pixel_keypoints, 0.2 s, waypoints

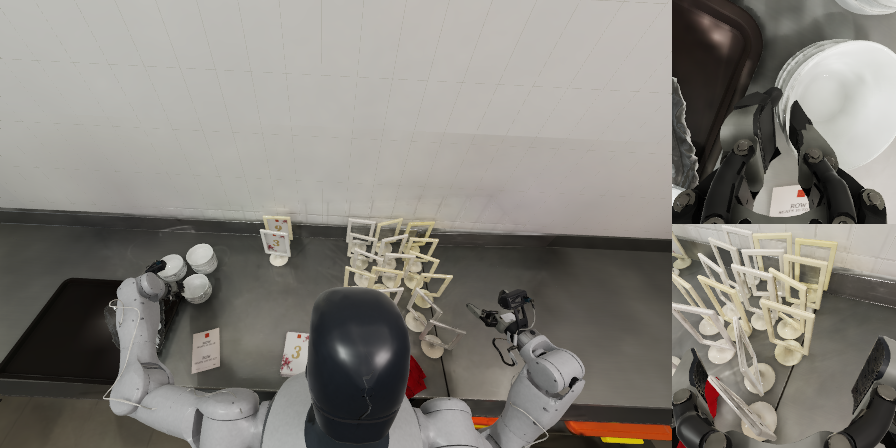R 463 233 889, -35 -54 77, 94 -23 27, 121. L -628 269 1142, 0 25 97, 90 -43 11, 5. Camera 1157, 3 -65 -76

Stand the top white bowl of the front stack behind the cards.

L324589469343590472340592473
